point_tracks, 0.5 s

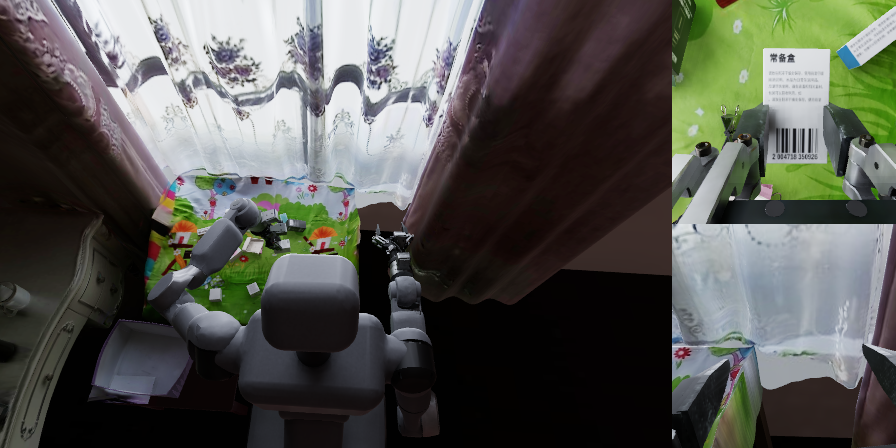R 199 1 1426, -7 -71 70, 100 -6 4, 88. L -222 88 1556, 31 42 85, 17 86 -49, 32. Camera 1621, 2 -50 -87
0: (395.4, 249.0, 1.342)
1: (375.2, 225.2, 1.424)
2: (404.2, 223.6, 1.428)
10: (267.2, 233.9, 1.454)
11: (281.7, 251.5, 1.543)
12: (280.4, 240.2, 1.569)

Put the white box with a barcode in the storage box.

10: (251.5, 246.7, 1.417)
11: (267.0, 259.1, 1.517)
12: (265.9, 254.7, 1.527)
